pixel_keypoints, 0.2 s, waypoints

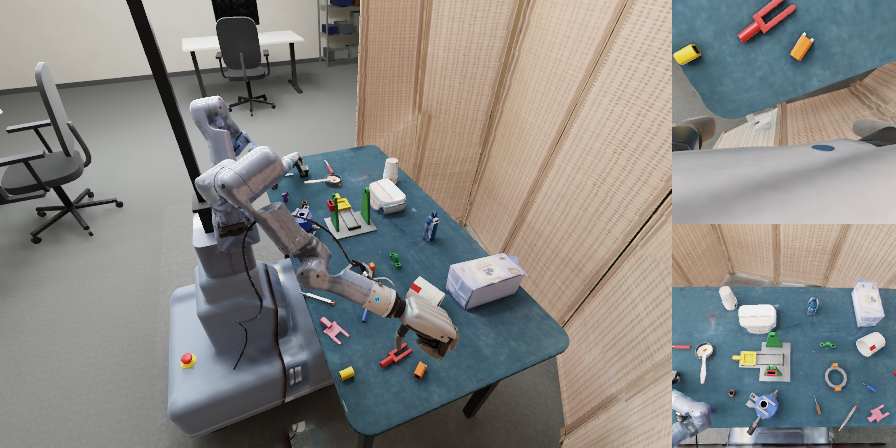R 196 271 695, 1 76 65, 100 0 -2, 103, tips -14 79 134, -22 169 132, -28 82 82, -48 88 81, -64 89 70. L -167 -274 1633, 50 58 64, -5 -72 69, 46, tips -16 101 114, -2 140 136, 8 89 66, 27 85 67, 45 85 61. Camera 873, -1 -76 -65

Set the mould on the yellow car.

R599637500561683500616684500 L454393494468416485468420504t500499501i500501500
